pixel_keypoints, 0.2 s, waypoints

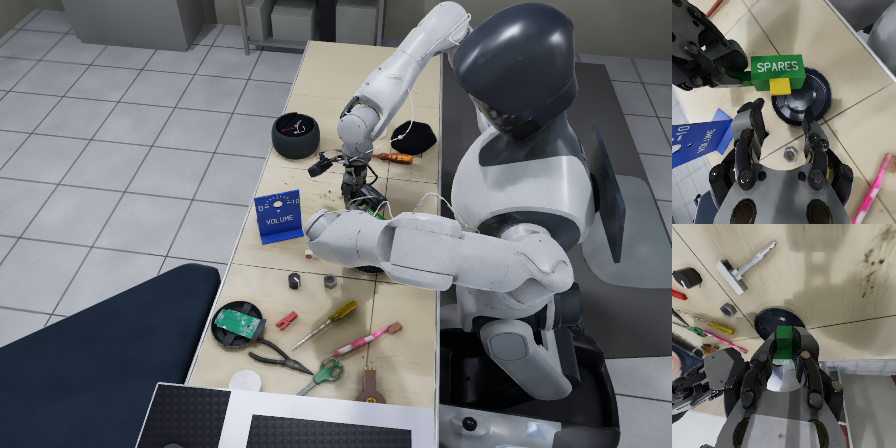R 44 -52 1365, -7 78 62, 50 -51 70, 21. L 68 20 1283, 32 -2 95, 73 64 -23, 50. Camera 1122, 1 -65 -76

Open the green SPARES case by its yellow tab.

R520419507514476510518472499 L512514500537526499515498501
